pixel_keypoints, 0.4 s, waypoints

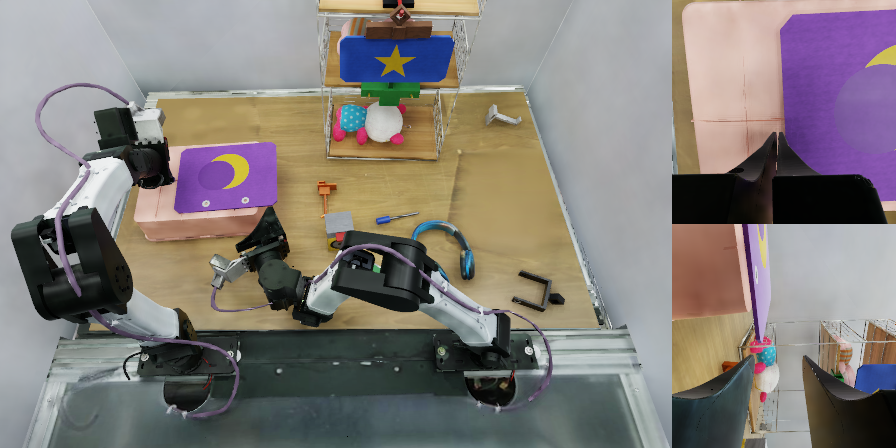R -145 -12 871, -41 -80 44, 1 -49 -87, 41. L -384 -110 919, -1 -20 98, 100 -7 -1, 0. Camera 861, -2 -49 -87

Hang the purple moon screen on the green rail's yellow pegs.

R453563519437504517433486525 L306423487334412486325411486
